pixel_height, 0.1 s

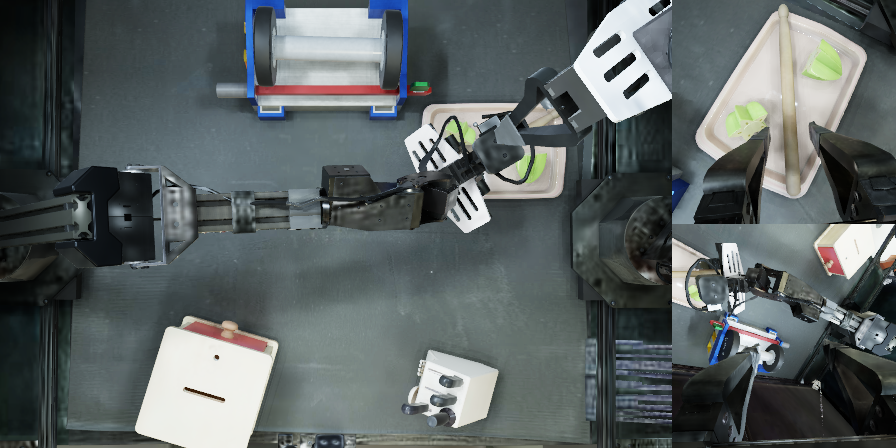R 161 431 99, -37 89 -28, -73 -46 -51, 56. L 206 798 112, 55 76 34, 54 -2 -84, 36. Camera 854, 1 100 3, 100 -1 0

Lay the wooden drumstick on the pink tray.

R530115423500500500501 L457170095501501501514
